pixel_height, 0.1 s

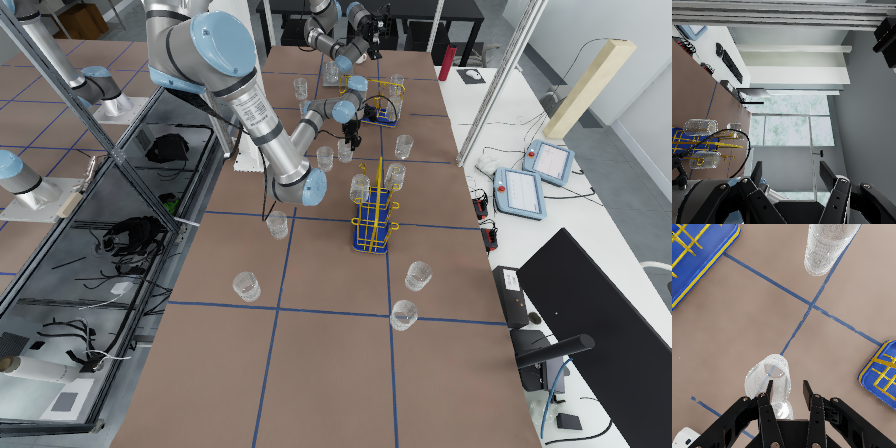R 79 894 1076, -2 100 5, 45 5 -89, 52. L 177 486 1150, 28 0 -96, 0 -100 0, 88. Camera 1004, 1 82 57, 100 -1 0

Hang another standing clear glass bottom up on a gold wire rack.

R349150085500500500476 L382045518
